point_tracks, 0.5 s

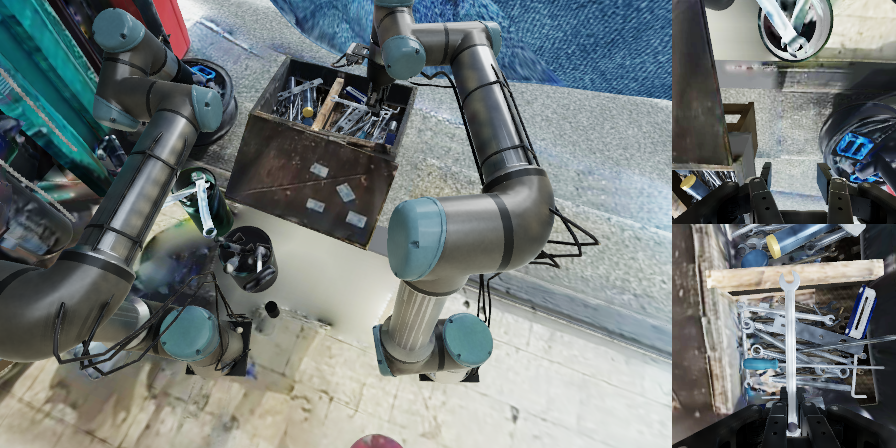R 108 -298 1001, -1 47 88, 41 -80 43, 11. L -336 -311 956, 13 7 99, -94 -30 15, 51. Camera 1088, 1 -47 -88
0: (382.5, 73.8, 0.895)
1: (374.7, 114.9, 0.995)
2: (379.0, 107.1, 1.008)
10: (176.2, 79.4, 0.837)
11: (189.9, 97.0, 0.961)
12: (215.0, 104.3, 0.951)

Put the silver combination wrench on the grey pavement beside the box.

0: (425.3, 84.1, 0.878)
1: (413.8, 123.6, 0.979)
2: (416.3, 118.2, 0.988)
10: (176.3, 79.4, 0.837)
11: (189.9, 97.0, 0.961)
12: (215.0, 104.3, 0.951)
